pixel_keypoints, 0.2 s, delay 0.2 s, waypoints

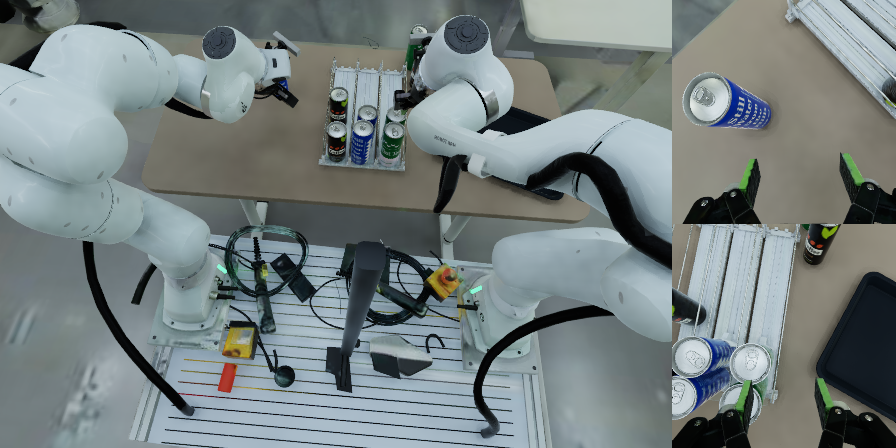R 201 -284 938, -1 4 100, 100 -7 2, 62. L -156 -366 1073, 20 -4 98, 77 62 -13, 84. Camera 907, 1 -43 -90

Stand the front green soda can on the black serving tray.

R579314488551343490588343488
